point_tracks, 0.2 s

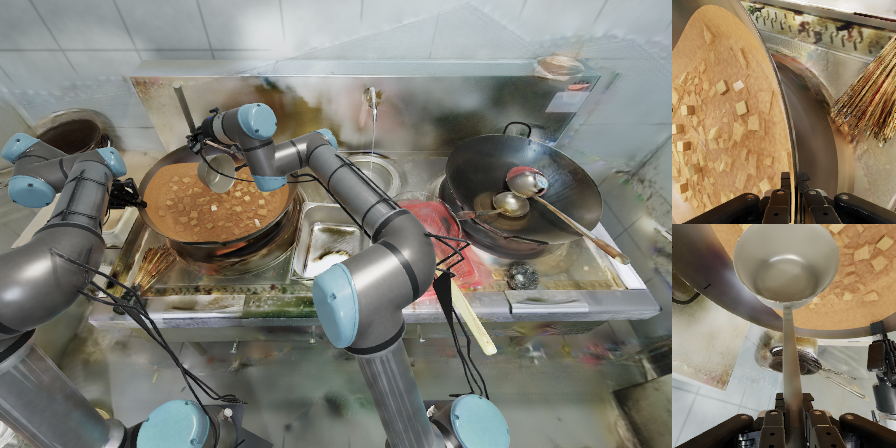R -397 -245 858, -77 -8 64, -40 83 -39, 16. L -618 -61 978, 43 39 81, -80 58 14, 8. Camera 965, 0 -63 -77
0: (215.6, 131.1, 0.781)
1: (197.0, 131.5, 0.865)
2: (189.5, 140.8, 0.851)
10: (101.5, 186.2, 0.880)
11: (138.1, 207.3, 0.980)
12: (144.3, 202.1, 0.976)

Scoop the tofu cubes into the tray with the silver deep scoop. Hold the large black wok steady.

0: (214.0, 153.7, 0.822)
1: (186.0, 153.2, 0.882)
2: (184.7, 159.9, 0.879)
10: (101.5, 186.2, 0.880)
11: (138.9, 206.6, 0.979)
12: (143.5, 202.8, 0.976)
